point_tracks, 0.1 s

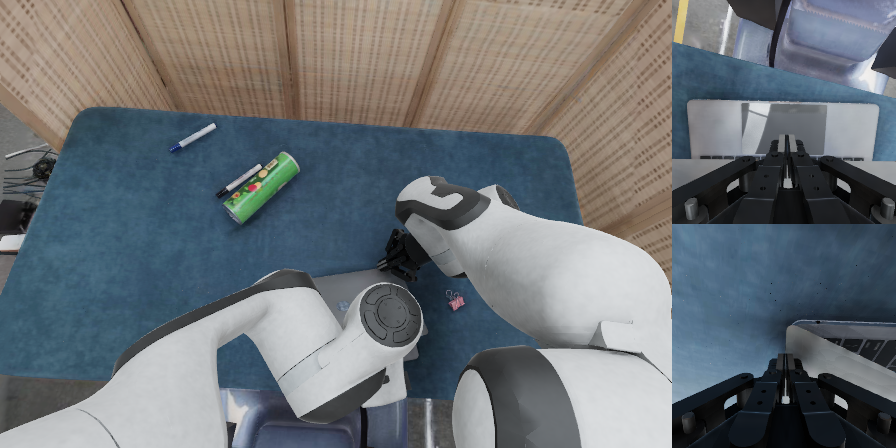R 115 96 861, -54 41 74, 19 91 -37, 1. L 37 240 681, -6 44 89, -98 15 -14, 1. Camera 857, 4 -40 -92
0: (421.4, 246.3, 0.772)
1: (383.9, 260.6, 0.865)
2: (386.1, 269.2, 0.857)
10: (364.8, 343.3, 0.573)
11: (350.5, 354.2, 0.679)
12: (361.7, 351.9, 0.682)

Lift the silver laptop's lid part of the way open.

0: (421.0, 252.7, 0.772)
1: (384.3, 267.6, 0.864)
2: (386.5, 275.9, 0.856)
10: (361.0, 326.4, 0.565)
11: (349.2, 340.1, 0.672)
12: (359.8, 338.0, 0.674)
